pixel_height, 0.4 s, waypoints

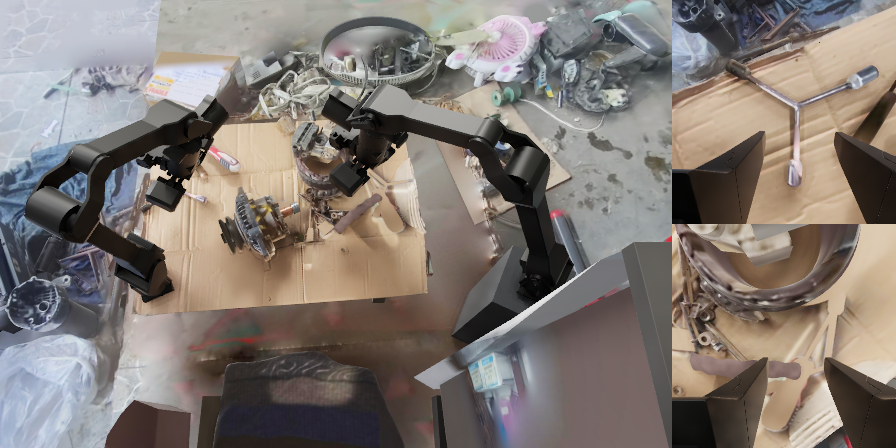R 58 914 512, -7 100 5, 66 1 75, 41. L -346 922 499, -37 93 8, 33 5 94, 50. Camera 990, -1 92 39, 100 1 0

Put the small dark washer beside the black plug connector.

R345242035497460492501 L179181067500500500501
